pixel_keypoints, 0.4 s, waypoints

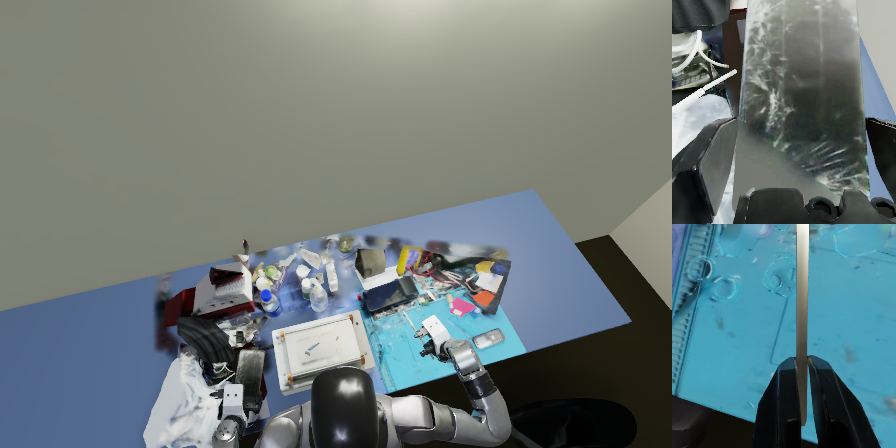R 263 353 1048, -27 23 94, 86 -39 34, 6. L -248 467 996, 5 -20 98, 100 2 -5, 72. Camera 1150, -2 -56 -82

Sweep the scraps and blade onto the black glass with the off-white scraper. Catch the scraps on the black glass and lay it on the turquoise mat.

R607682495580680492584674491 L387788499421744494393736499
